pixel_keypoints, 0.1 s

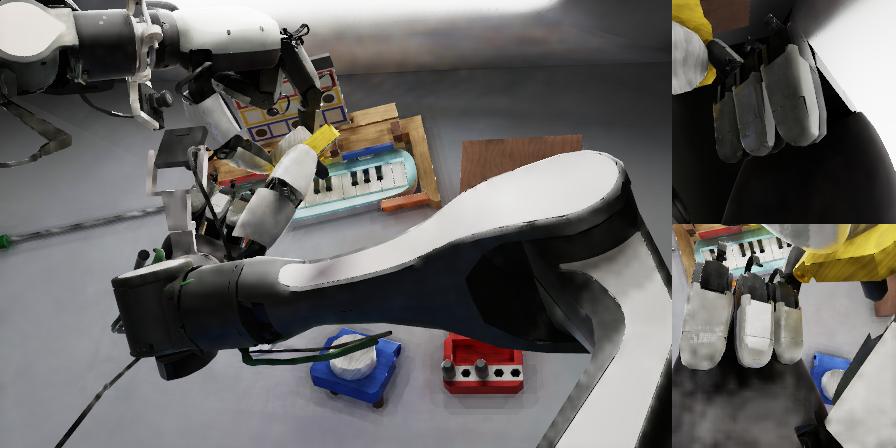R -47 -46 764, 84 -43 34, 25 -24 -94, 73, tips 35 123 72, 41 23 80, 22 76 5, 36 77 -8, 48 76 -26. L -48 -77 764, 68 74 -1, 69 -63 36, 42, tips 37 -100 66, 37 -32 69, 23 -70 6, 37 -68 -8, 51 -65 -21. Camera 719, -22 -59 -77

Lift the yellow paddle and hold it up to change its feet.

R335508500439452512462397486t498507500i499494500 L364238499457369489442388509
